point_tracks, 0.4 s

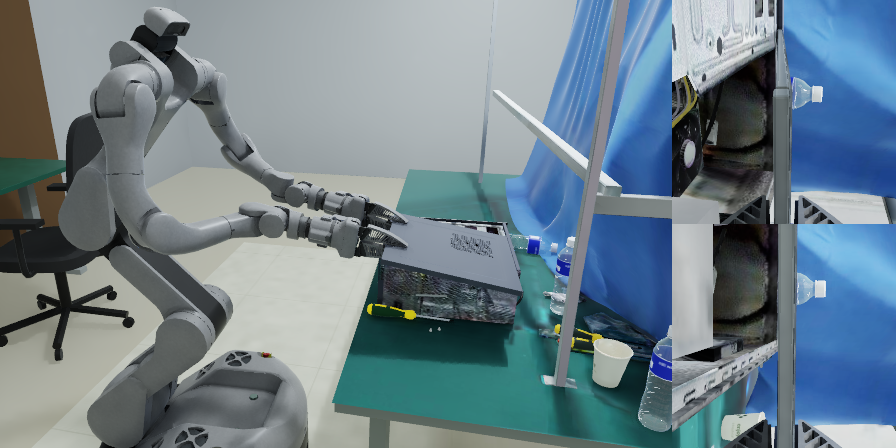R 167 61 1303, 97 21 -13, 15 -92 -36, 12. L 190 1 1461, 89 28 -36, 14 -92 -37, 14. Base. Camera 703, 0 -94 -34
0: (355.7, 238.2, 1.318)
1: (400.4, 253.8, 1.309)
2: (402.9, 242.3, 1.297)
10: (364.2, 212.8, 1.504)
11: (403.5, 218.9, 1.455)
12: (401.3, 229.7, 1.467)
base: (0.000, 0.000, 0.000)

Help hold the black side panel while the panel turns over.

0: (355.4, 238.5, 1.318)
1: (400.7, 252.2, 1.306)
2: (402.5, 242.0, 1.296)
10: (363.5, 213.2, 1.504)
11: (402.7, 219.3, 1.454)
12: (401.1, 228.1, 1.463)
